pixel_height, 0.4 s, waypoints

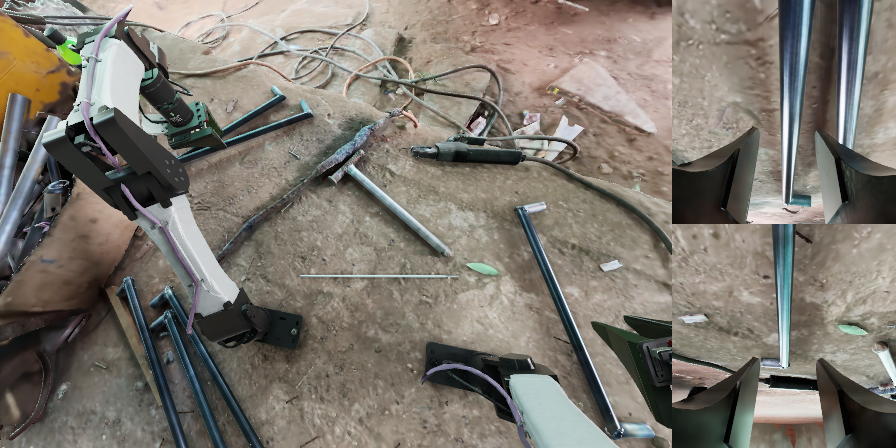R 384 433 -45, -5 98 20, -99 -1 -17, 46. L -369 489 402, -2 100 -5, -35 4 94, 45. Camera 551, -11 95 30, 99 11 0

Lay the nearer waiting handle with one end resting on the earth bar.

R620329118500500500499 L223146033501500504501
